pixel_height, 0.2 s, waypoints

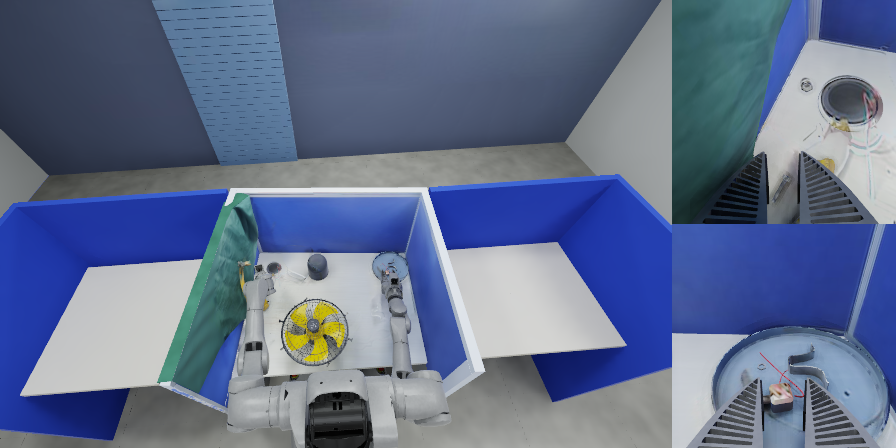R 244 1399 800, 1 47 88, 100 0 -1, 43. L -431 1381 728, -33 84 44, 91 15 39, 33. Camera 1421, -2 77 63, 100 3 0

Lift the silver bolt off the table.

R388272022500500500501 L261285038499496495494
